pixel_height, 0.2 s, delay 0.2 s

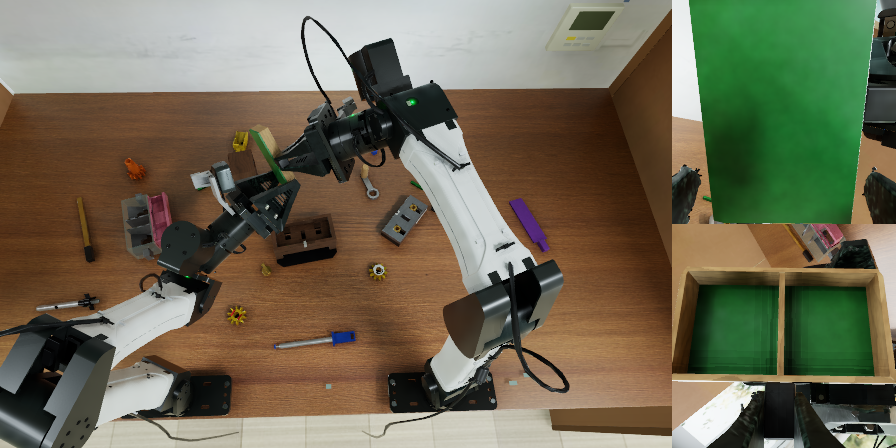R -67 531 358, -88 48 -3, 43 75 -50, 14. L -78 594 359, 71 -22 67, 41 -65 -65, 85. Camera 878, 1 90 43, 100 -2 0

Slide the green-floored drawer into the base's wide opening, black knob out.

R286159348500500499486 L276187281500500500501
